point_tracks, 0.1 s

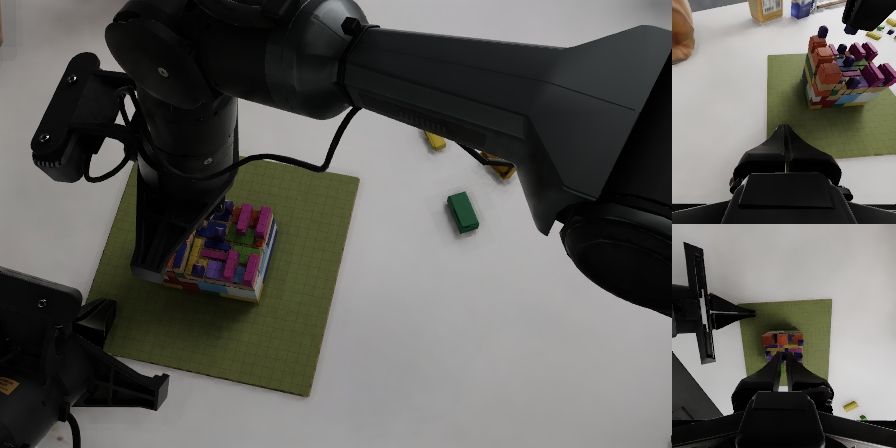R -107 -11 656, -12 41 90, 27 -86 43, 6. L -184 72 710, 23 -38 90, 96 26 -14, 0. Camera 688, -2 -40 -92
0: (185.4, 126.2, 0.548)
1: (184.1, 224.7, 0.651)
2: (196.1, 194.0, 0.662)
10: (21.0, 398.2, 0.602)
11: (115.4, 317.9, 0.708)
12: (92.2, 311.1, 0.711)

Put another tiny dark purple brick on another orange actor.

0: (173.9, 136.9, 0.547)
1: (173.9, 232.9, 0.650)
2: (182.3, 209.2, 0.659)
10: (20.8, 401.4, 0.604)
11: (114.7, 325.3, 0.712)
12: (91.6, 318.5, 0.715)
